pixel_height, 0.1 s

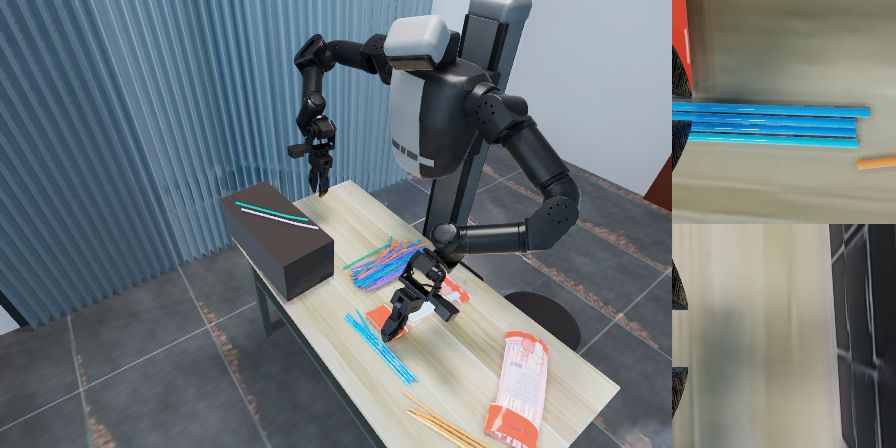R -70 870 1206, -10 99 -7, -57 0 82, 39. L 147 966 630, -35 89 -28, -70 -45 -55, 13. Camera 997, 0 65 76, 100 0 0

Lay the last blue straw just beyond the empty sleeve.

R318193127500500500501 L394325074501500501527
